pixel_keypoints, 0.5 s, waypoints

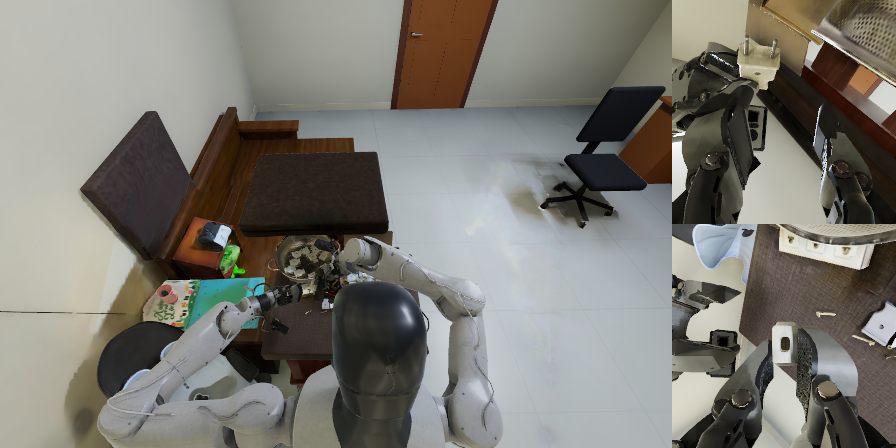R -71 210 1056, -64 48 60, 75 21 63, 15. L -143 232 1046, 79 -24 56, -59 -8 80, 37. Camera 1078, -2 -66 -75

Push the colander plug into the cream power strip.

R495584480476592508480592498 L420598527446585533452586546
